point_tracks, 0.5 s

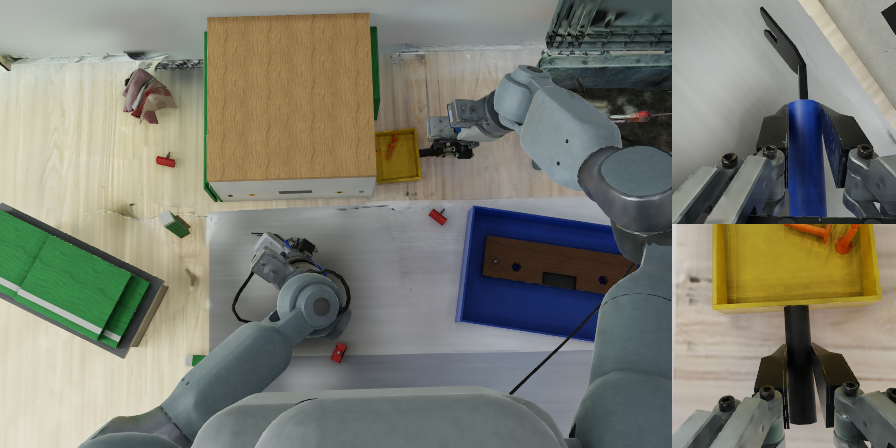R 198 -147 1349, -36 19 92, -9 -98 17, 16. L -91 41 1266, -18 -26 95, 59 -80 -11, 20. Camera 1330, 0 -18 -98
0: (466.1, 132.4, 1.239)
1: (435.3, 159.6, 1.346)
2: (433.3, 142.4, 1.351)
10: (295.5, 266.0, 1.152)
11: (294.1, 237.1, 1.264)
12: (281.7, 253.9, 1.268)

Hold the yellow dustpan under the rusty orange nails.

0: (465.6, 133.4, 1.238)
1: (434.4, 156.8, 1.347)
2: (433.3, 147.2, 1.350)
10: (299.7, 281.6, 1.188)
11: (277.9, 254.0, 1.289)
12: (270.8, 261.7, 1.288)
